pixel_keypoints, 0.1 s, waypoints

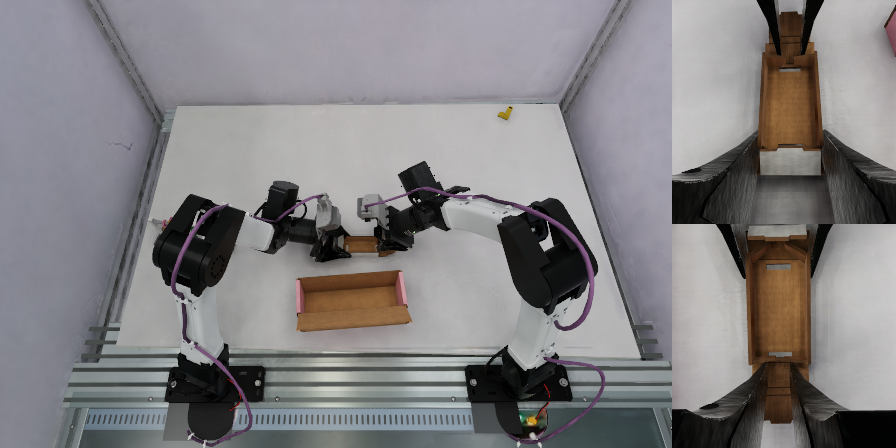R 105 47 1030, -68 35 65, 3 -87 50, 16. L 27 50 1041, 96 15 22, -3 87 -50, 45. Camera 946, -4 -50 -87

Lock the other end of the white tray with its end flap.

R598500476553530477555515477 L462521500511548503512517498
